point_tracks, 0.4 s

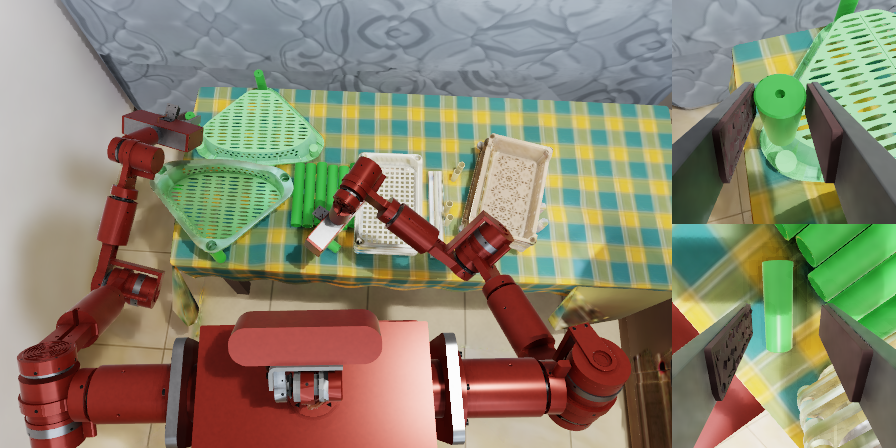R -15 23 1248, -12 22 97, 63 -74 24, 40. L -367 -267 1289, 23 -40 89, 95 28 -12, 29. Camera 1256, -1 -34 -94
0: (335.5, 222.2, 1.131)
1: (322.0, 242.3, 1.240)
2: (337.5, 224.3, 1.255)
10: (165.9, 129.3, 1.182)
11: (199.7, 120.9, 1.286)
12: (181.9, 115.9, 1.291)

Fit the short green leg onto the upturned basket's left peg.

0: (335.5, 222.2, 1.131)
1: (322.2, 242.0, 1.240)
2: (337.3, 224.5, 1.255)
10: (166.8, 141.6, 1.194)
11: (198.3, 131.9, 1.299)
12: (184.9, 127.9, 1.303)
